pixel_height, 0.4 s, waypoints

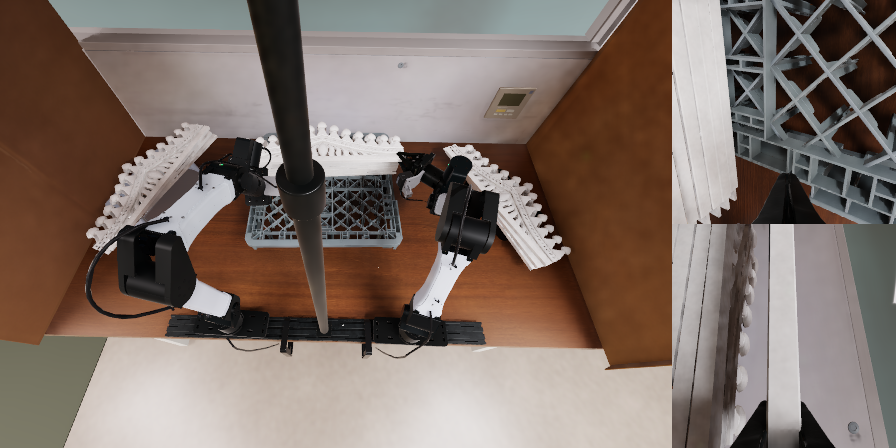R 203 651 621, -74 0 67, 3 -100 2, 13. L -206 687 518, 10 86 51, 4 50 -86, 0. Camera 863, 0 86 50, 100 0 0

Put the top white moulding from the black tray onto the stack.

R399159200500500500487 L267190176500500500500
